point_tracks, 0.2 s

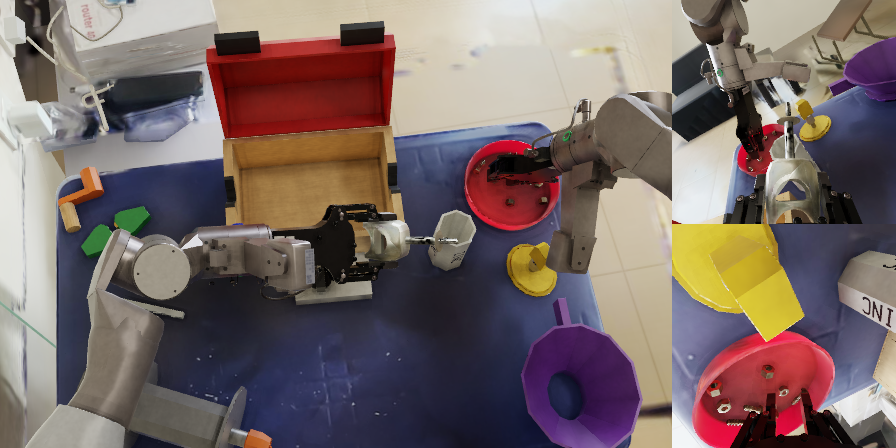R 228 -64 1052, -36 11 92, -93 -12 -35, 23. L 57 20 906, 96 -6 28, 3 100 9, 48. Camera 988, 0 -36 -93
0: (558.7, 160.2, 0.941)
1: (516.5, 179.1, 1.059)
2: (489.7, 174.5, 1.044)
10: (285.0, 247.5, 0.872)
11: (385.4, 269.1, 0.909)
12: (383.8, 212.0, 0.903)

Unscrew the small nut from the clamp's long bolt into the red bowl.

0: (559.0, 160.0, 0.940)
1: (517.3, 179.0, 1.059)
2: (489.7, 174.3, 1.044)
10: (284.9, 247.5, 0.872)
11: (385.0, 261.4, 0.908)
12: (383.9, 219.9, 0.904)
